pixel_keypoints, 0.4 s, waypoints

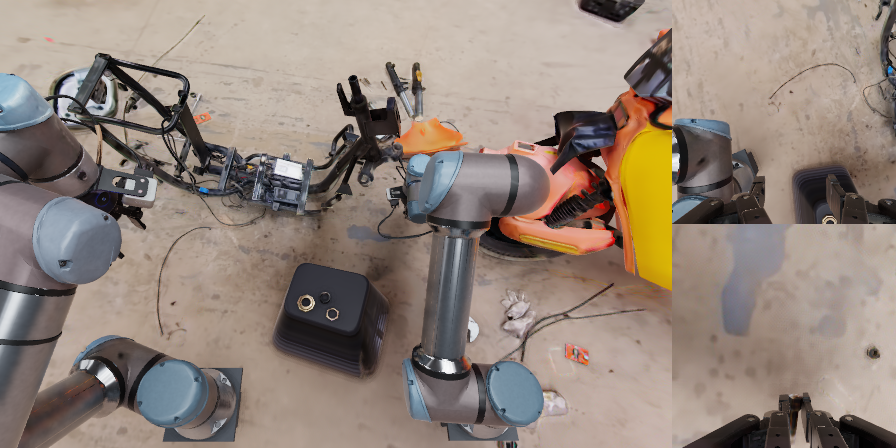R 262 -38 1361, 5 43 90, -9 -89 44, 14. L -370 26 664, -2 52 86, 40 -78 48, 57. Camera 1201, 2 -51 -86

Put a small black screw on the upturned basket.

R561474397558503408556496404 L258465500309495502278550498
